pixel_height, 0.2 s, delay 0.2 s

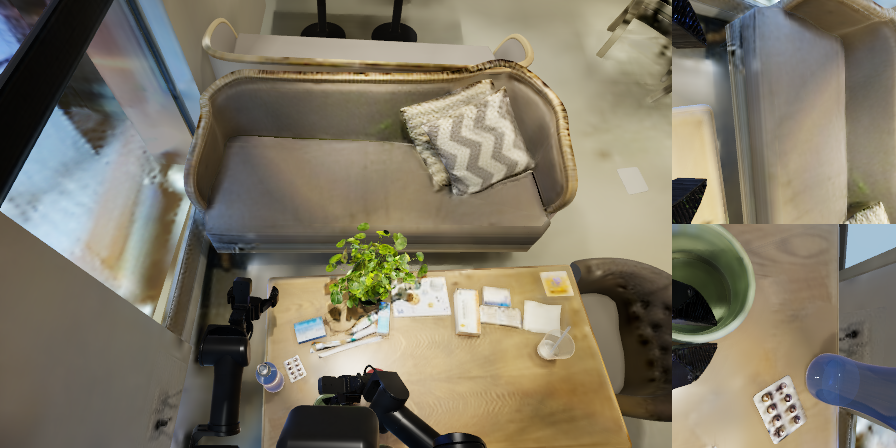R -52 1446 180, -53 85 -3, -5 0 100, 15. L -281 1297 506, 6 62 78, 100 2 -9, 105. Camera 1504, -1 87 50, 100 2 0

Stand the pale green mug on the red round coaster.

R327395085500500500485
